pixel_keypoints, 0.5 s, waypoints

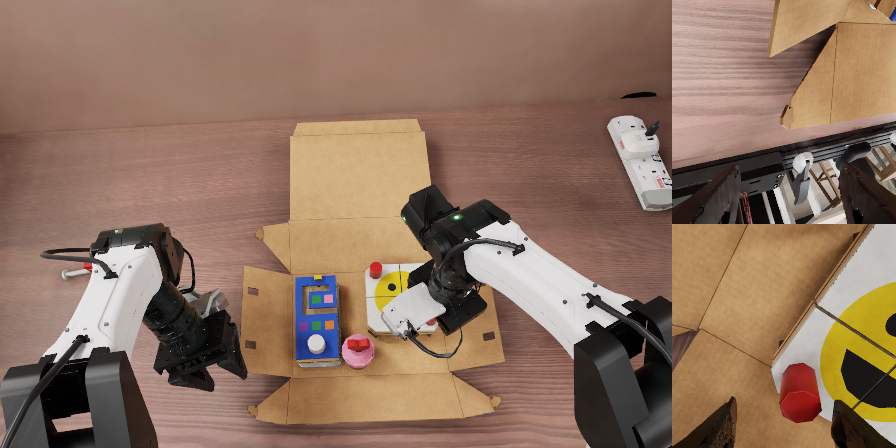R 158 141 854, 0 53 85, -54 -71 45, 44. L -155 216 780, 41 73 55, 91 -37 -19, 51. Camera 898, -1 -49 -87

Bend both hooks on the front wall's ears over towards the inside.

R636563450626662440613600457 L346655505414724504373746503
